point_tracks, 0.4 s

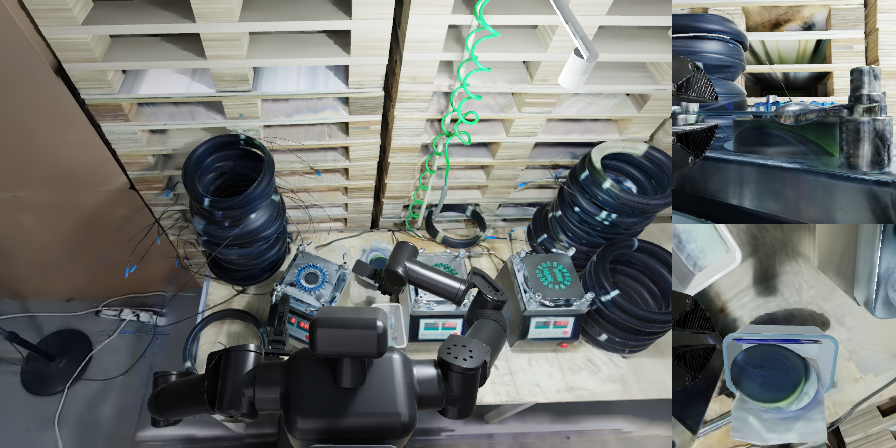R 189 218 1471, 9 16 98, 44 -89 11, 9. L -172 257 1345, 7 -81 58, -1 58 82, 18. Camera 1518, 0 -57 -82
0: (388.4, 282.7, 1.353)
1: (385.5, 286.7, 1.469)
2: (388.8, 279.6, 1.472)
10: (279.7, 334.9, 1.276)
11: (285.6, 302.6, 1.360)
12: (284.5, 297.9, 1.330)

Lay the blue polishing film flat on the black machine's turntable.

0: (387.7, 282.4, 1.365)
1: (385.7, 286.5, 1.481)
2: (389.0, 279.6, 1.484)
10: (279.7, 335.0, 1.276)
11: (285.6, 302.6, 1.360)
12: (284.5, 297.9, 1.330)
